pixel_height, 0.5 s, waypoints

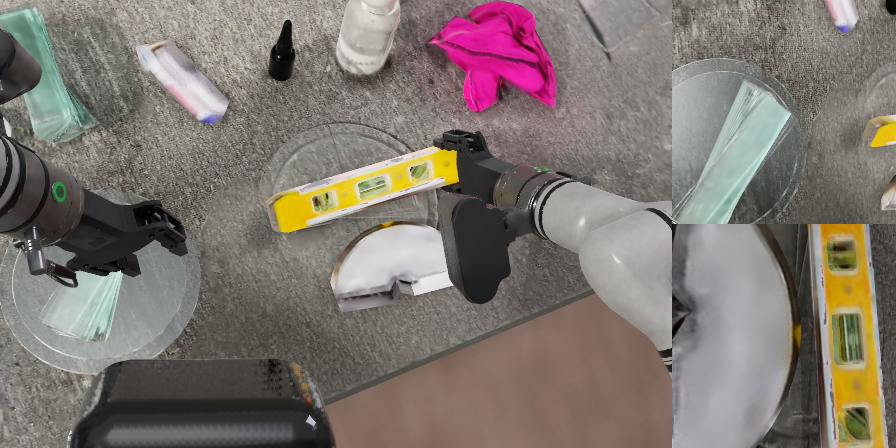R 249 827 457, -25 76 60, -29 -65 70, 42. L -54 696 282, 44 88 15, 84 -47 27, 39. Camera 864, 13 90 41, 99 -15 0

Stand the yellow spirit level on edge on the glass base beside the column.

R451158047499501501458 L150253167500500500499
